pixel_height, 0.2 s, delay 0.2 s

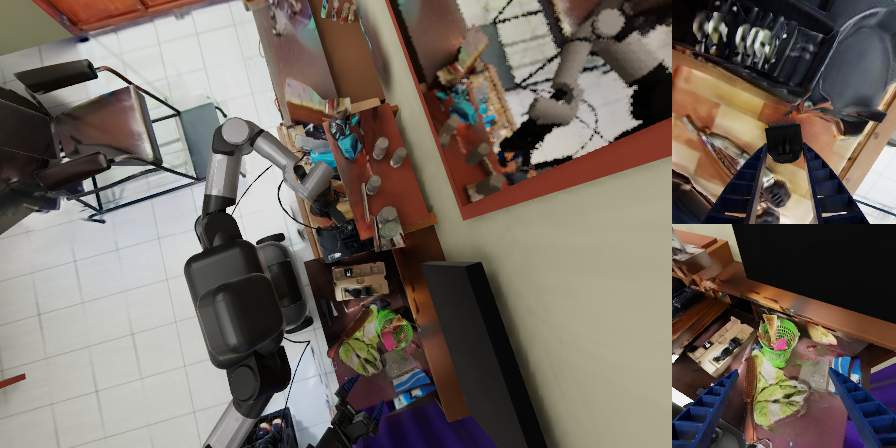R 97 1022 -417, 59 60 55, 68 0 -73, 102. L -38 1173 191, 13 98 -18, -73 -2 -68, 39. Camera 1360, -1 99 12, 100 1 0

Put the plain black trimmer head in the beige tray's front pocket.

L328212187508505505495
